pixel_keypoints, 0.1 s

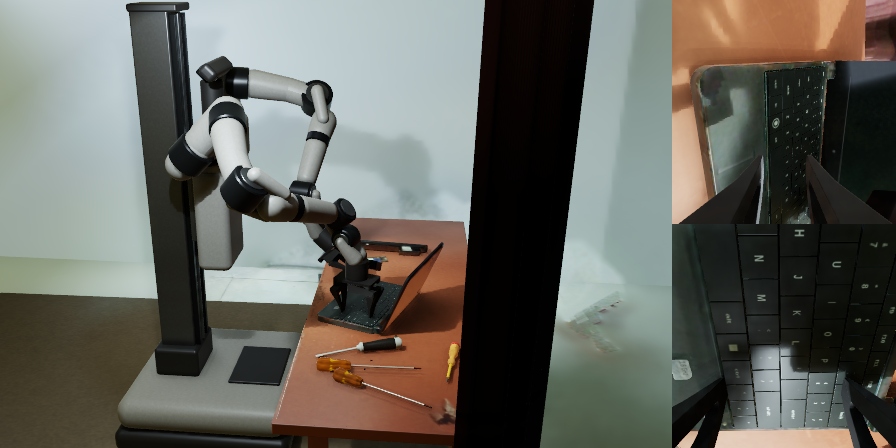R 52 215 1724, 1 94 33, 89 14 -43, 74. L 55 116 1871, 73 68 5, 60 -60 -53, 27. Camera 823, 0 -94 -34

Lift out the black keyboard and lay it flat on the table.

R522566500506627499538637500 L488519500524558501516570499
